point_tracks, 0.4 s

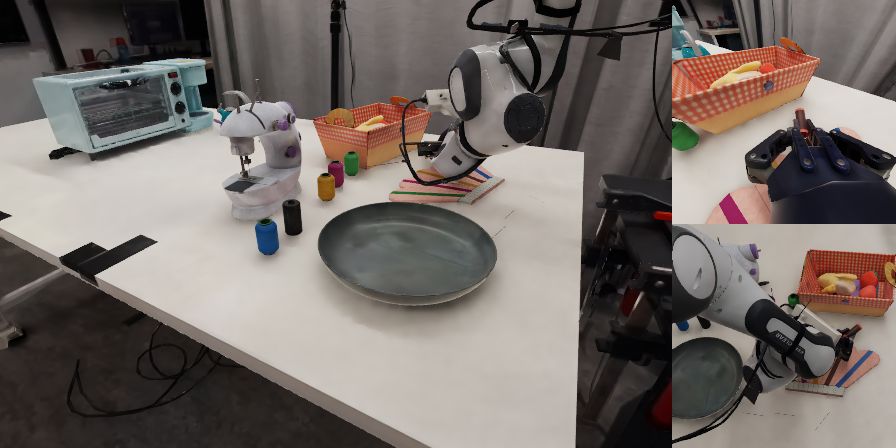R 229 -169 887, -15 -4 99, 98 -11 14, 19. Camera 320, -3 -87 -49
0: (455.6, 144.3, 0.768)
1: (424.4, 153.6, 0.884)
2: (440.0, 152.3, 0.889)

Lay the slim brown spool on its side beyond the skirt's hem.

0: (450.3, 148.9, 0.783)
1: (423.7, 156.3, 0.900)
2: (431.5, 155.5, 0.903)
